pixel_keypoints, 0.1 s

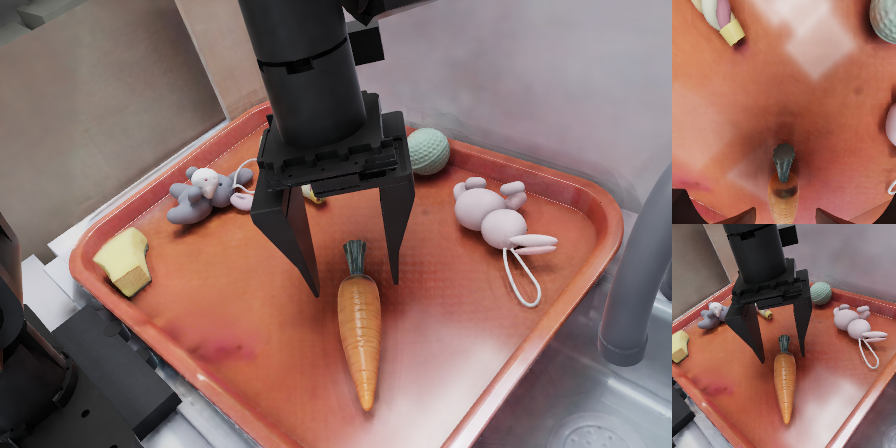R 11 33 408, 23 79 57, 97 -17 -15, 51. Camera 347, -24 -72 -66

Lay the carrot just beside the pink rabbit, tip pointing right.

R484399540480629532574607534
